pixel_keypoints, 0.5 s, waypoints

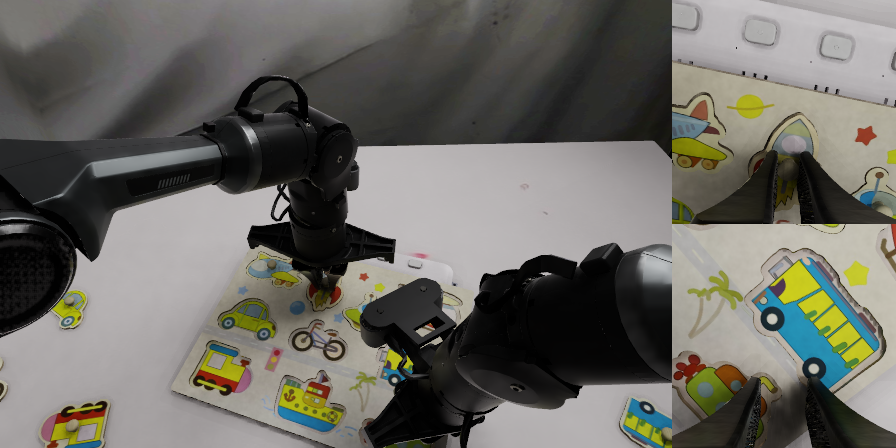R 91 183 463, -9 52 85, 87 -37 32, 26. L -12 66 566, 6 64 77, 98 10 -16, 11. Camera 477, -3 -74 -67

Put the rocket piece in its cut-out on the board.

R626728506568789503609753505 L481492504499585506483583503
